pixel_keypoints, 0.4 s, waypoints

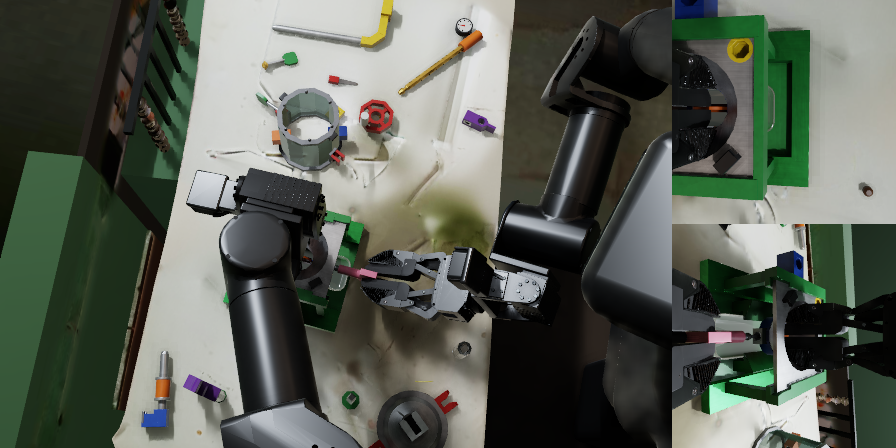R 55 80 1073, -86 -9 50, 27 -92 29, 10. L -58 44 1060, 3 30 95, 26 -92 29, 3. Camera 1105, 0 -30 -96

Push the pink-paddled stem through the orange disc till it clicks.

R604593500528586501531567498 L455508500464535499460552501
